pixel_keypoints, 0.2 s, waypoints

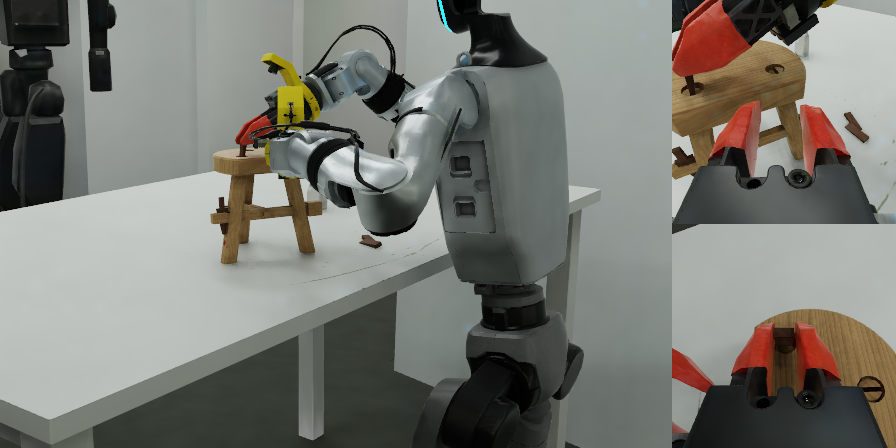R -131 -123 1289, -77 54 -34, -47 -12 87, 12. L -65 -97 1260, -7 -5 100, 100 -1 7, 25. Camera 352, 1 -97 -23

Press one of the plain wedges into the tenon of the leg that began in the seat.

R473323502413387507408386499
